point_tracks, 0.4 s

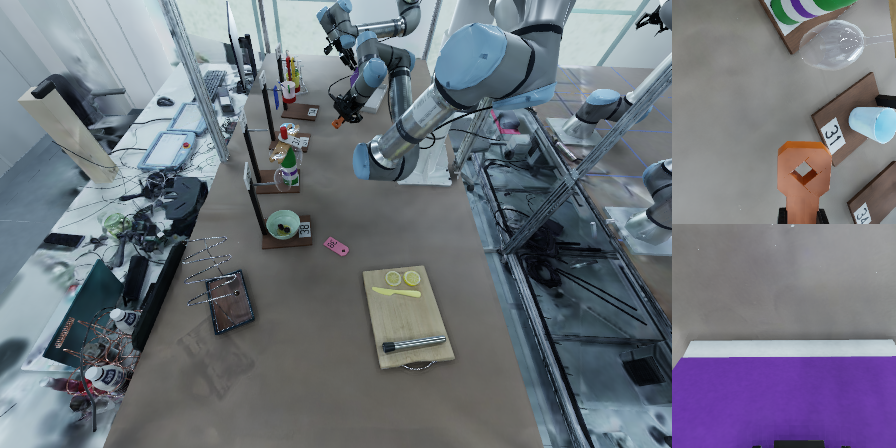R 104 -931 1698, 57 63 52, 33 -76 57, 54. L 27 -449 1228, -34 17 93, -72 -69 -13, 22. Camera 996, 2 -59 -80
0: (342.1, 46.6, 1.636)
1: (351.8, 68.9, 1.677)
2: (355.4, 63.3, 1.719)
10: (353.4, 102.8, 1.117)
11: (338.9, 114.9, 1.225)
12: (345.9, 122.1, 1.231)

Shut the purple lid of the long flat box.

0: (342.9, 48.2, 1.641)
1: (352.5, 70.3, 1.682)
2: (356.2, 64.7, 1.724)
10: (353.4, 102.8, 1.117)
11: (340.7, 116.8, 1.227)
12: (344.1, 120.2, 1.230)
